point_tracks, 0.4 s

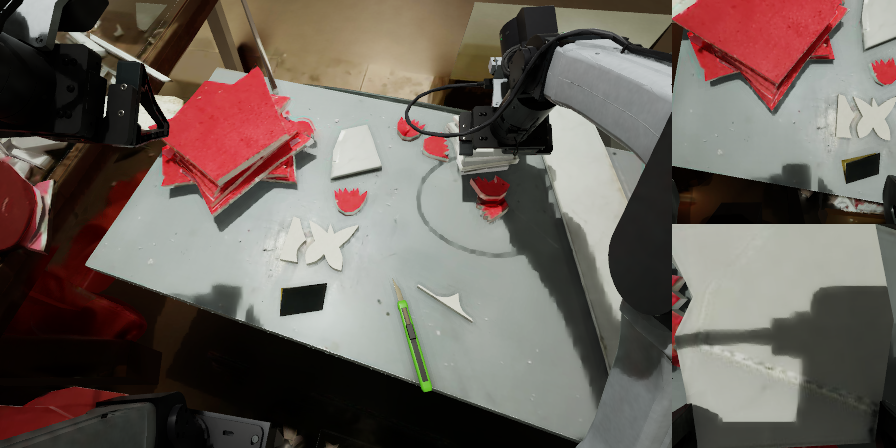R 266 -129 626, 13 17 98, 99 2 -13, 86. L -219 -98 357, 13 3 99, 99 9 -13, 98. Camera 566, -7 -48 -87
0: (517.7, 116.0, 0.508)
1: (460.2, 148.5, 0.633)
2: (525.6, 148.1, 0.619)
10: (-27.1, 66.5, 0.238)
11: (166.4, 125.8, 0.349)
12: (55.6, 119.5, 0.365)

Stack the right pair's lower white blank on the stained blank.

0: (513.7, 120.7, 0.524)
1: (456.6, 149.4, 0.646)
2: (516.9, 148.8, 0.638)
10: (-27.3, 66.5, 0.238)
11: (166.4, 125.7, 0.349)
12: (55.6, 119.4, 0.364)
